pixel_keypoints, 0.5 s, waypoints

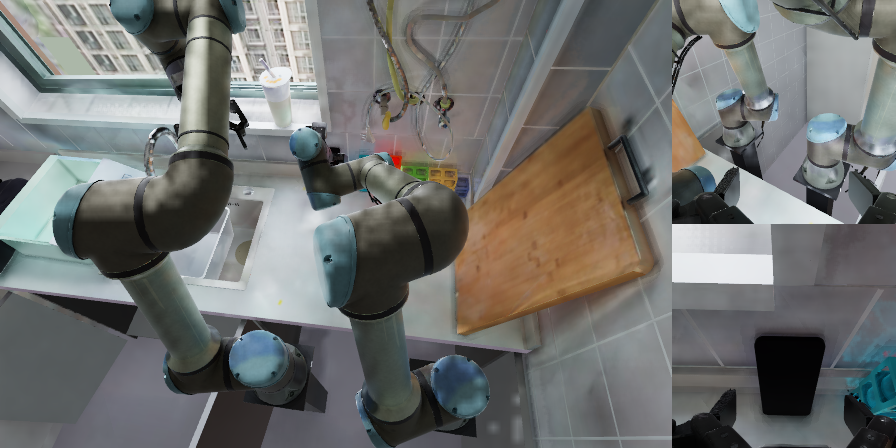R -32 -201 1110, 14 -5 99, 99 8 -13, 87. L -237 -144 746, 43 90 -2, -90 43 -9, 87. Camera 983, -7 -53 -85

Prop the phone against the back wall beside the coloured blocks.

R481396464470404468507406467 L367327500367417500415385501
